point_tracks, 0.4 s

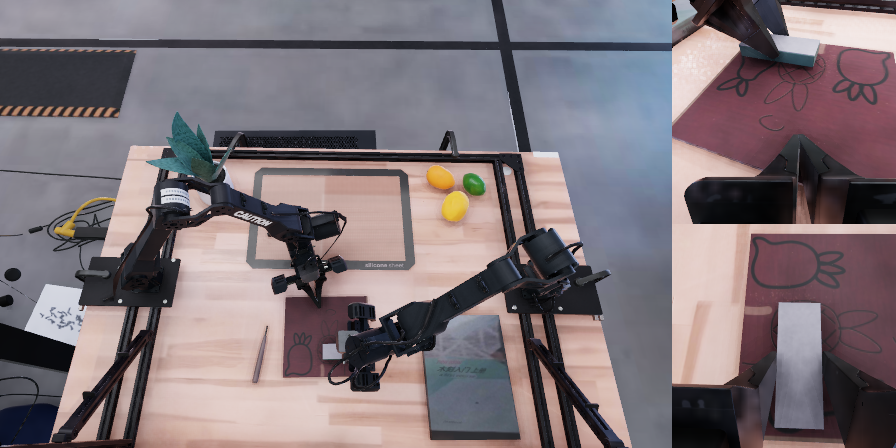R 20 283 939, -55 37 75, -2 -90 43, 33. L -43 187 1001, 29 94 17, -94 31 -13, 0. Camera 1001, 1 -43 -90
0: (378.7, 342.5, 0.849)
1: (345.4, 363.3, 0.928)
2: (344.7, 338.8, 0.950)
10: (302.8, 255.8, 0.981)
11: (314.0, 304.2, 1.000)
12: (321.9, 301.4, 1.002)

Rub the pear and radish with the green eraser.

0: (379.9, 342.9, 0.852)
1: (345.3, 355.4, 0.937)
2: (345.1, 346.2, 0.946)
10: (301.9, 256.4, 0.987)
11: (312.8, 304.5, 1.006)
12: (320.7, 301.7, 1.009)
